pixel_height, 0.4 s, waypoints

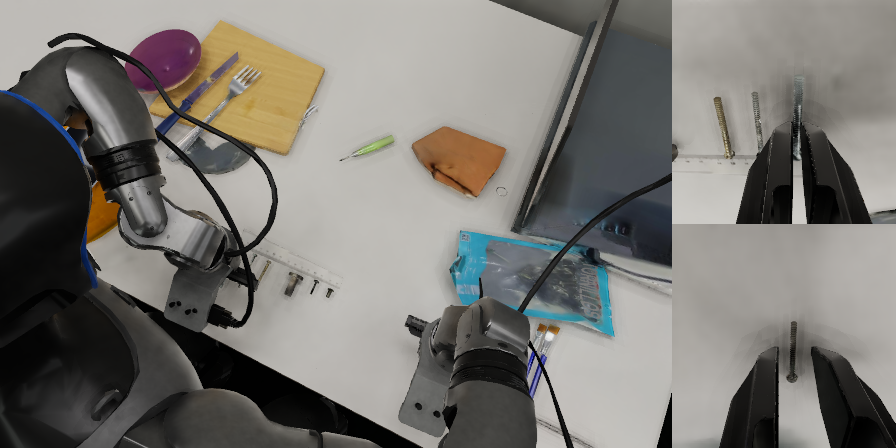R 121 744 100, -1 100 0, -92 0 38, 18. L -136 744 218, 5 99 14, -92 -1 40, 4. Camera 756, 0 94 35, 100 0 0

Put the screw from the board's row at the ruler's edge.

R437358014500500499499 L230264013500500500496
